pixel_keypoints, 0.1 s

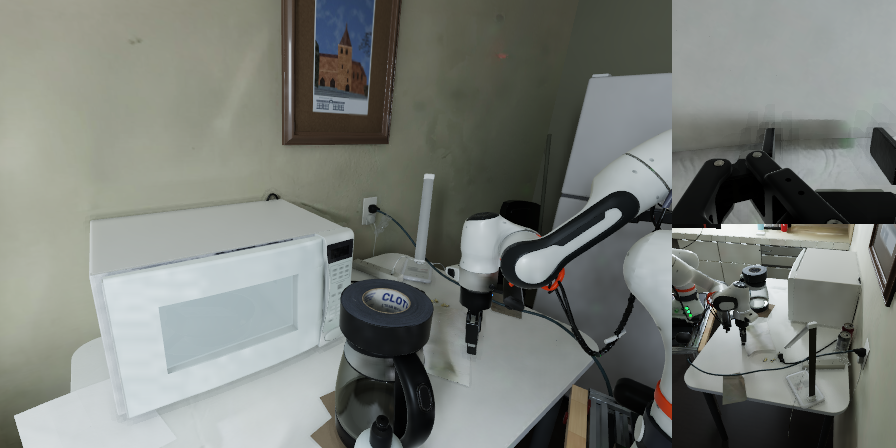R 357 313 850, 5 97 24, -46 24 -86, 72. Camera 551, 4 -95 -30

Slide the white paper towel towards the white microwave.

R630622491632672485625699497
